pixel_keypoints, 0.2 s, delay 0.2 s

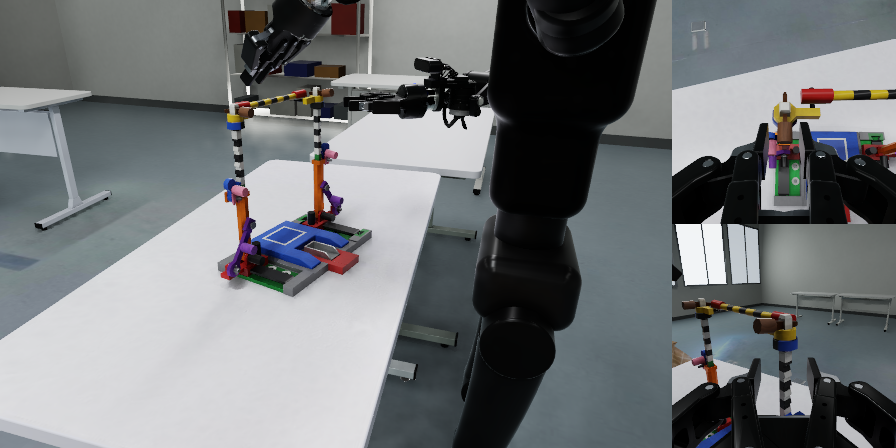R 32 -259 1048, -97 9 -21, -23 -39 89, 44. L -131 -237 781, -60 50 62, 53 -34 78, 26. Camera 470, 0 -92 -40

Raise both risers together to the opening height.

R569318501522325498513316504 L460190497430272500409277495
